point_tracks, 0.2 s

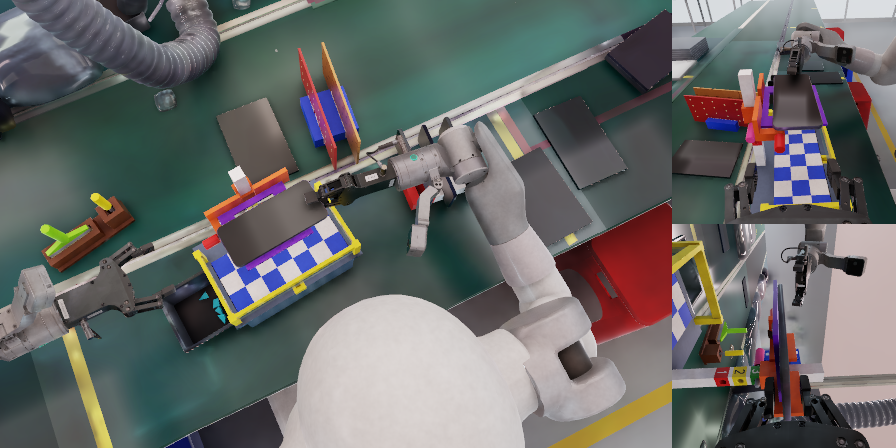R -34 -39 835, -95 30 -10, 1 -28 -96, 23. L -270 70 765, 82 -41 39, 52 81 -26, 67. Camera 1037, 0 -29 -96
0: (384.6, 177.9, 0.847)
1: (315.5, 204.0, 0.856)
2: (314.7, 195.3, 0.815)
10: (71.5, 309.1, 0.717)
11: (167.3, 295.6, 0.753)
12: (142.0, 246.8, 0.776)

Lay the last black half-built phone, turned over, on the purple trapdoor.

0: (391.4, 176.1, 0.849)
1: (322.5, 202.3, 0.858)
2: (322.0, 193.4, 0.816)
10: (71.6, 309.1, 0.717)
11: (167.5, 295.8, 0.754)
12: (141.9, 246.6, 0.776)
